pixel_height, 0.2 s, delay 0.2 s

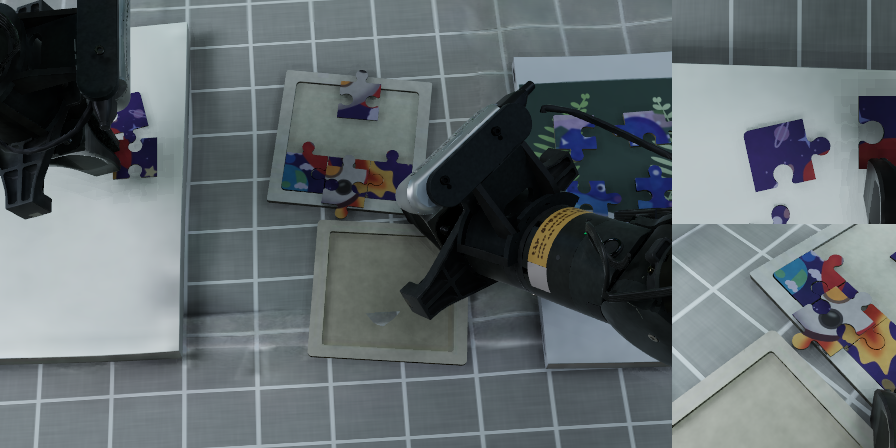R 49 695 343, -55 64 54, 71 1 71, 0. L -170 657 370, 38 92 5, 6 3 -100, 8. Camera 711, -1 90 43, 100 2 0

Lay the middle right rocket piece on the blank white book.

R422211016 L094168040498498500495
